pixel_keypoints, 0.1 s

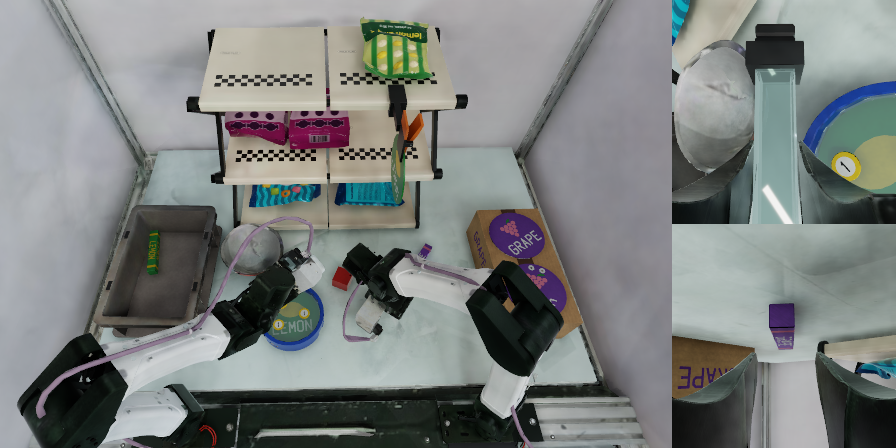R 163 128 973, 27 20 94, -81 -49 33, 43. L -135 123 919, 18 -36 92, 65 74 17, 28. Camera 925, 1 -56 -83

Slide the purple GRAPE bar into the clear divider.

R566572495584591495557569497 L429623505451578496445569501
